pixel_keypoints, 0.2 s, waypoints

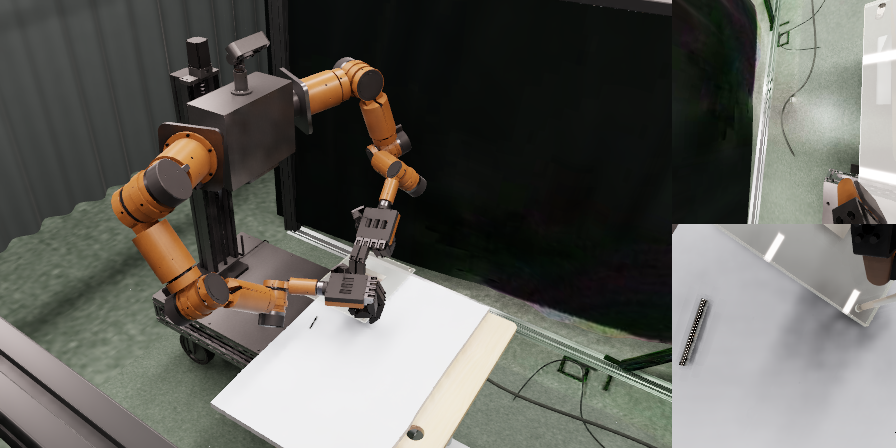R 105 274 1923, 20 71 67, -71 -37 60, 34, tips -94 -77 145, -94 -112 149, -68 -127 146, -37 -90 42, -19 -109 34. L 130 106 2182, 16 53 83, 25 80 -55, 151, tips -95 46 167, -185 204 102, -161 228 98, -37 91 43, -18 109 35. Camera 1351, 0 -83 -56

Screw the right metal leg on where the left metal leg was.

R528594494538631502526624494t500500500i499499500m499499500r499500499l500500500 L532518500t501500500i500499500m500500502r499500499l499500499
